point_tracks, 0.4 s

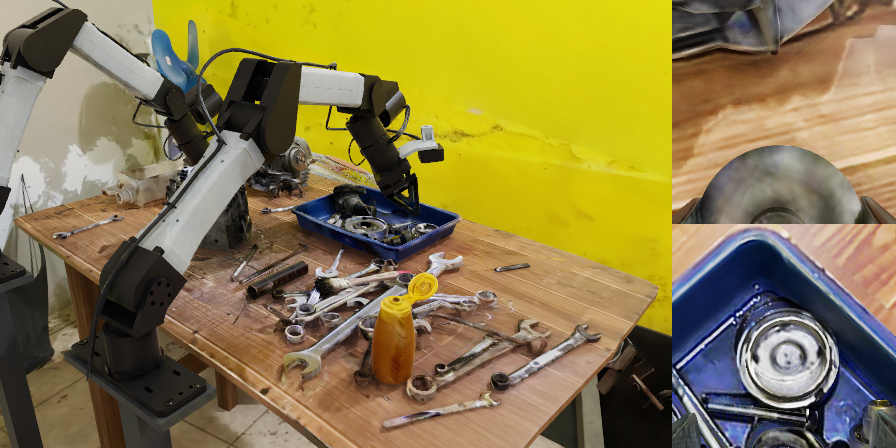R 141 -41 1091, 53 77 35, 5 39 -92, 65. L -253 -83 1298, 39 71 59, 57 32 -76, 58. Camera 463, 1 -92 -39
0: (379.1, 149.8, 1.048)
1: (407.3, 194.3, 1.130)
2: (415.1, 210.2, 1.052)
10: (194.5, 144.8, 1.227)
11: (230.6, 191.8, 1.268)
12: (215.9, 182.5, 1.327)

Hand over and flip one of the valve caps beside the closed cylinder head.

0: (378.7, 151.1, 1.050)
1: (406.7, 196.0, 1.131)
2: (414.4, 211.5, 1.053)
10: (193.4, 148.8, 1.229)
11: (227.1, 195.6, 1.276)
12: (214.3, 187.6, 1.324)
